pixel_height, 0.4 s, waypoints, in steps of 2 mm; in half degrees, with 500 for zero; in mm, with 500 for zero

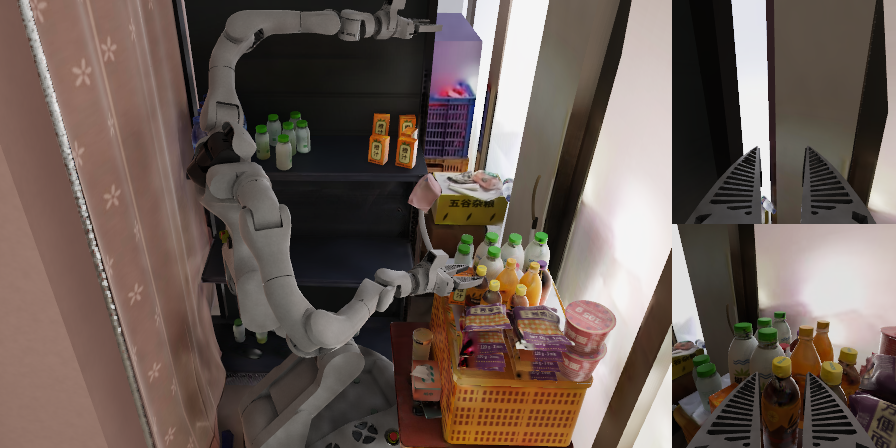R 415 1147 1406, 84 27 47, 49 -1 -87, 58. L 326 575 2033, 84 16 52, 53 0 -85, 58. Camera 1661, 0 56 83, 100 0 0

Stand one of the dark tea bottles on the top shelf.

R484271252501503499501 L432025543500500500501
